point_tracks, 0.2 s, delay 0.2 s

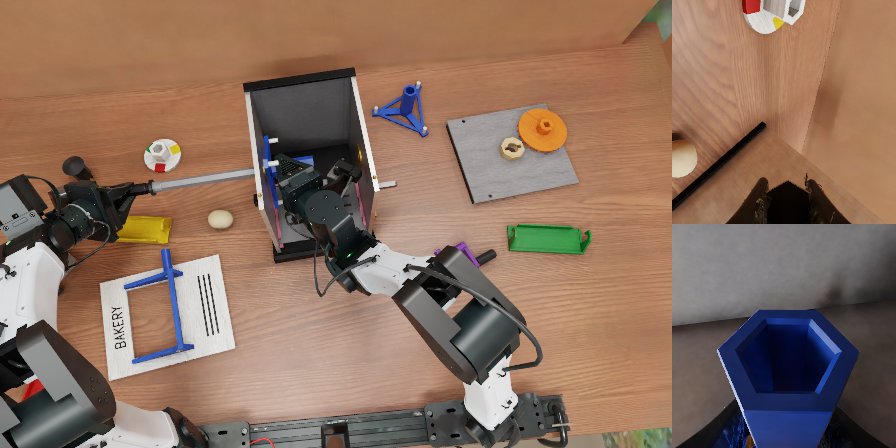R -95 -102 876, -55 -71 45, 4 51 86, 29. L -365 -58 865, 39 -49 78, -13 -87 -48, 18. Camera 947, -1 -34 -94
0: (318.6, 213.7, 0.822)
1: (280.5, 158.2, 0.855)
2: (284.1, 174.9, 0.897)
10: (73.1, 224.9, 0.772)
11: (124.5, 181.2, 0.856)
12: (131.8, 200.8, 0.874)

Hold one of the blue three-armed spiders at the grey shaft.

0: (318.4, 213.4, 0.822)
1: (280.6, 159.1, 0.858)
2: (283.7, 173.3, 0.893)
10: (85.0, 224.5, 0.769)
11: (135.5, 182.3, 0.855)
12: (141.2, 198.3, 0.870)
